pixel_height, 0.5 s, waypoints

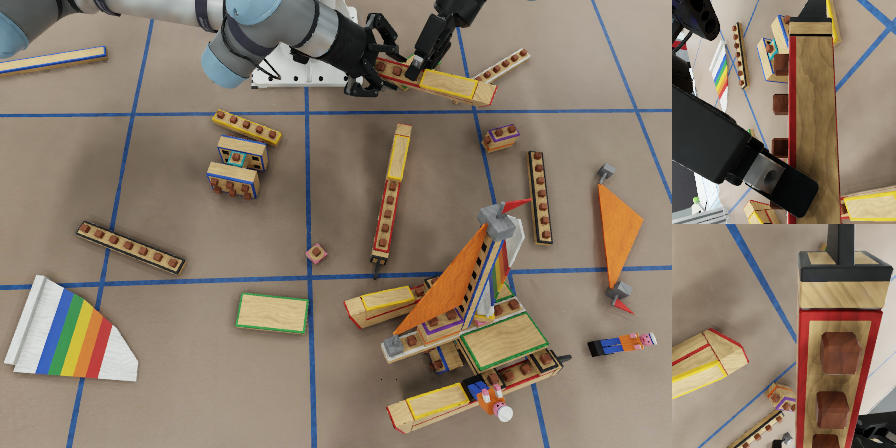R 136 601 574, 76 63 17, 29 -57 77, 48. L 170 599 565, -48 60 -64, 37 80 47, 44. Camera 816, 4 91 41, 100 -5 0

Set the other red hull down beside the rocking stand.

R399074208500500500499 L414076217500500500460
